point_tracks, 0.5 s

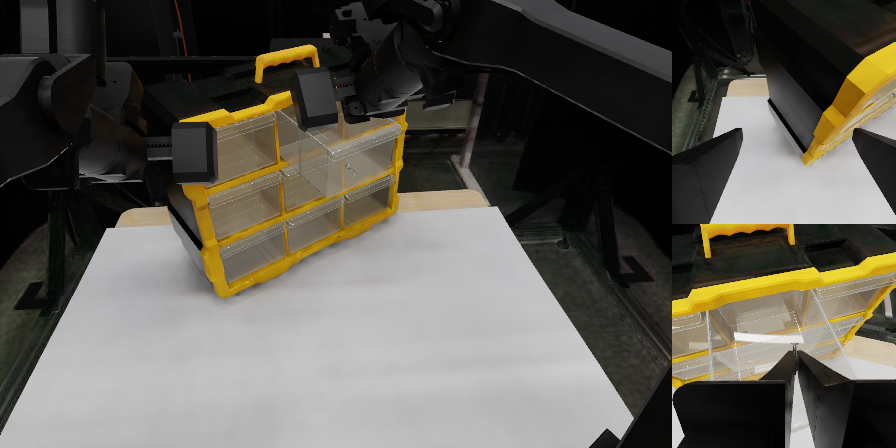R 25 -146 549, -27 4 96, 94 -23 27, 1. L -222 -67 509, -7 2 100, 100 -4 7, 85. Camera 538, 0 -78 -62
0: (392.6, 74.8, 0.433)
1: (347.9, 111.1, 0.546)
2: (362.8, 108.6, 0.552)
10: (99.9, 147.2, 0.390)
11: (194.0, 166.3, 0.513)
12: (102.7, 169.2, 0.506)

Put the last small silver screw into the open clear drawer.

0: (391.7, 74.4, 0.436)
1: (347.7, 111.1, 0.548)
2: (362.1, 108.7, 0.554)
10: (99.9, 147.2, 0.390)
11: (194.0, 166.2, 0.513)
12: (102.7, 169.2, 0.506)
